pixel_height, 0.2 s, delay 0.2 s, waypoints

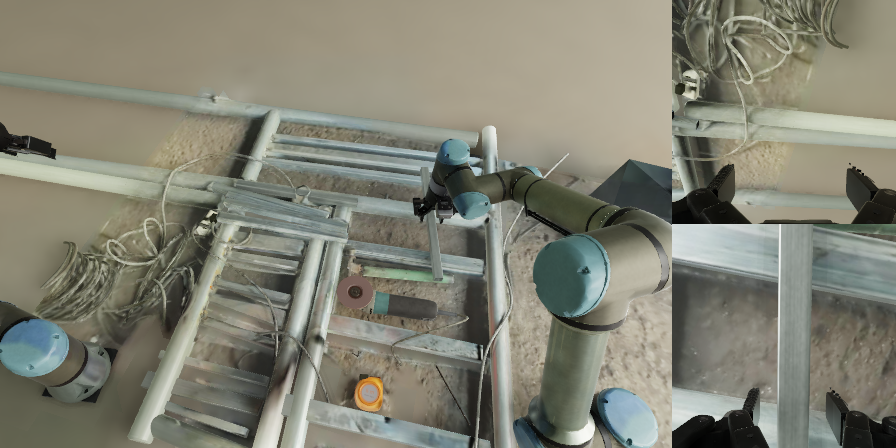R 295 1031 746, 1 100 7, -100 0 1, 56. L -696 681 681, 4 87 50, -100 0 9, 88. Camera 1110, 0 82 58, 100 0 0

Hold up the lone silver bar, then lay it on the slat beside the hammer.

R431219079500501500444
